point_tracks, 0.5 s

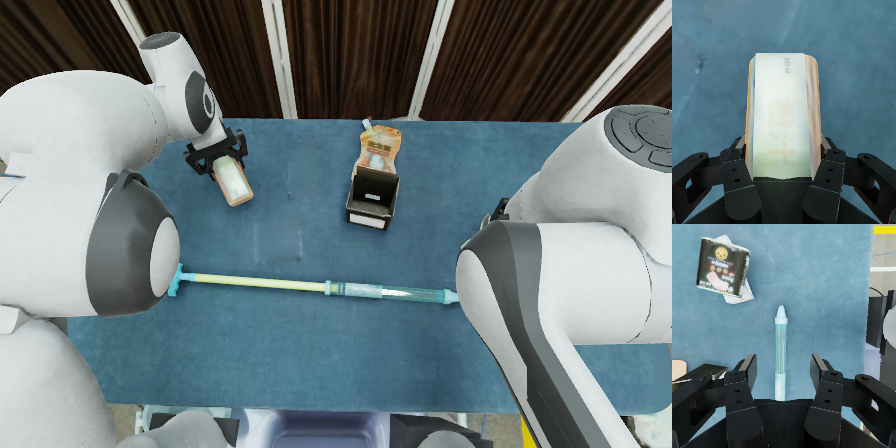R 237 58 577, 3 37 93, -6 93 -37, 48. L -256 -126 907, 11 54 84, -89 43 -16, 53. Camera 871, -1 -37 -93
0: (529.1, 235.2, 0.466)
1: (492.2, 241.1, 0.590)
2: (496.3, 285.1, 0.565)
10: (207.9, 133.0, 0.807)
11: (212.9, 176.8, 0.901)
12: (241.8, 164.3, 0.913)

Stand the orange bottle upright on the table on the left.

0: (529.3, 235.2, 0.466)
1: (492.3, 241.3, 0.590)
2: (496.4, 285.0, 0.565)
10: (205.7, 160.4, 0.760)
11: (211.8, 187.2, 0.871)
12: (223.9, 178.6, 0.879)
